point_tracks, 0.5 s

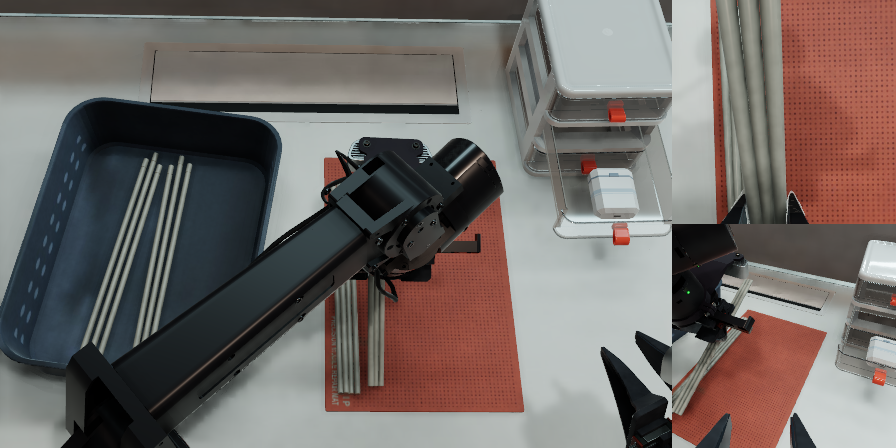R 229 102 691, -42 -60 68, 90 -35 25, 27. L 41 30 884, -7 10 99, 100 1 7, 18. Camera 861, 5 -49 -87
0: (744.3, 477.4, 0.609)
1: (605.7, 367.2, 0.685)
2: (655.6, 343.7, 0.697)
10: (393.0, 244.2, 0.764)
11: (396.1, 254.0, 0.885)
12: (358.4, 253.5, 0.882)

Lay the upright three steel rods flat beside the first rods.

0: (744.4, 477.4, 0.609)
1: (605.3, 367.3, 0.685)
2: (656.3, 343.3, 0.697)
10: (389.8, 254.5, 0.781)
11: (384.5, 263.1, 0.901)
12: (364.8, 262.8, 0.900)
